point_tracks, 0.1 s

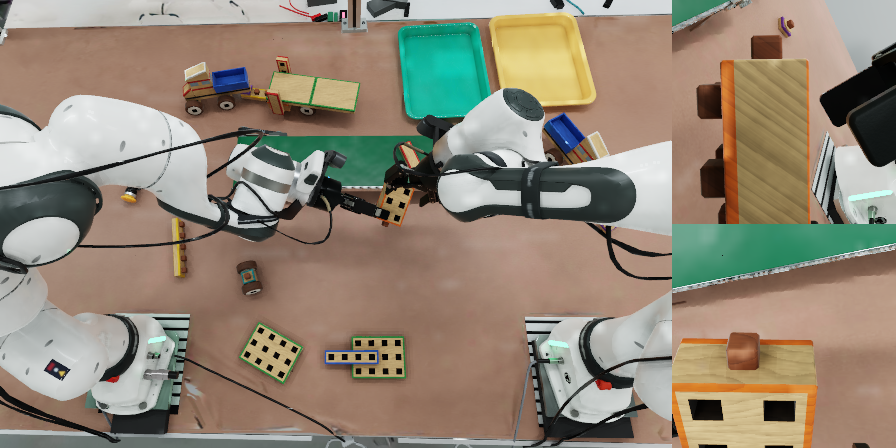R 152 -60 889, -35 32 88, 92 31 25, 83. L 105 -24 925, 92 31 25, 21 16 -96, 44. Camera 1024, -4 -31 -95
0: (434.6, 173.7, 0.783)
1: (383.6, 189.4, 0.876)
2: (424.0, 204.6, 0.902)
10: (333.5, 196.8, 0.895)
11: (385.6, 215.4, 0.894)
12: (376.8, 211.8, 0.955)

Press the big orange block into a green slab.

0: (425.6, 177.9, 0.804)
1: (376.4, 193.0, 0.895)
2: (415.8, 208.0, 0.922)
10: (333.5, 196.7, 0.895)
11: (382.7, 214.2, 0.913)
12: (379.4, 212.9, 0.936)
